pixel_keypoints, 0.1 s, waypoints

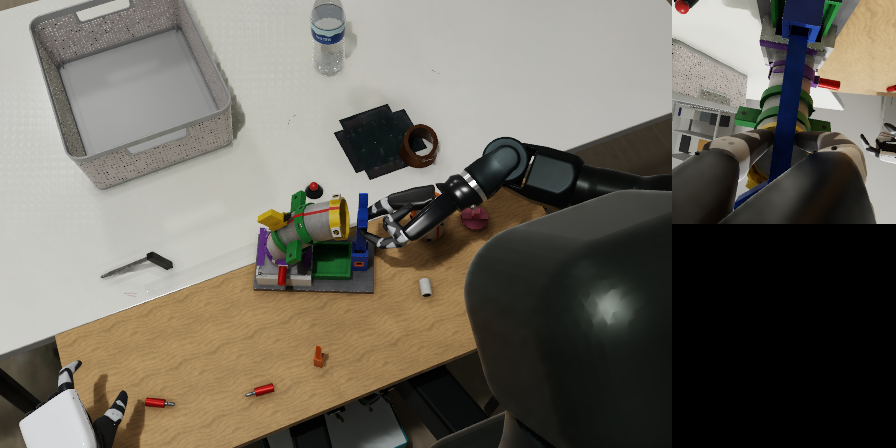R 38 3 1090, -90 12 42, -2 95 -32, 13, tips -22 58 215, -15 89 209, -21 60 145, -42 70 137, -64 81 133. L -339 222 1012, 22 -56 80, -76 -62 -22, 67, tips 22 72 187, 15 156 183, 26 99 132, 45 106 120, 66 117 112. Camera 1107, 0 -48 -88

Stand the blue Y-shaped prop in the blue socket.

R599491505524497503524516507t500500500i500500500 L218832500236703499290758500t500500500i500499500
